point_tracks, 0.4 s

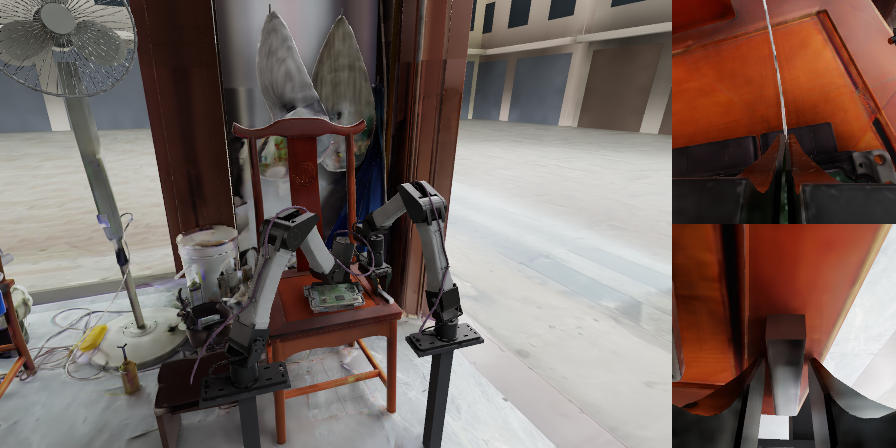R 154 237 1281, 1 95 32, 90 -15 41, 30. L 10 187 1313, 0 -1 100, 100 1 0, 1. Camera 1094, 0 -94 -34
0: (380.5, 260.0, 1.242)
1: (373.4, 292.7, 1.270)
2: (385.5, 289.4, 1.291)
10: (339.1, 281.2, 1.193)
11: (341.7, 275.8, 1.313)
12: (336.0, 275.7, 1.313)

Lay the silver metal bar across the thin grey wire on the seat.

0: (380.8, 260.4, 1.242)
1: (374.7, 292.8, 1.272)
2: (384.4, 290.3, 1.289)
10: (339.1, 281.1, 1.193)
11: (341.6, 275.8, 1.313)
12: (336.1, 275.7, 1.313)
